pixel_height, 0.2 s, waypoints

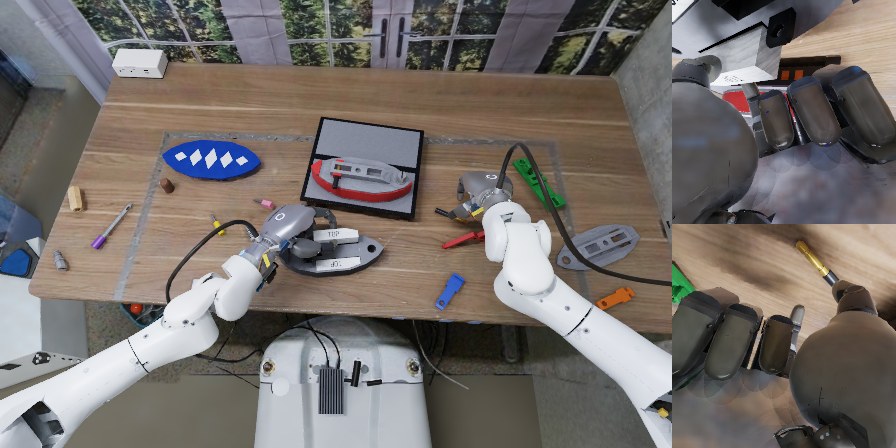R 267 799 415, 0 100 0, -49 0 -87, 35, tips -69 -142 227, -68 -188 228, -31 -144 132, -12 -150 120, 3 -158 114. L -18 786 341, 58 81 6, -8 -2 100, 22, tips -65 148 220, -64 180 221, -29 146 128, -12 151 120, 5 160 111. Camera 855, -1 91 42, 100 2 0

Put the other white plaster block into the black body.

R458207056500500500498t500501500i500501500 L334237063500500500478
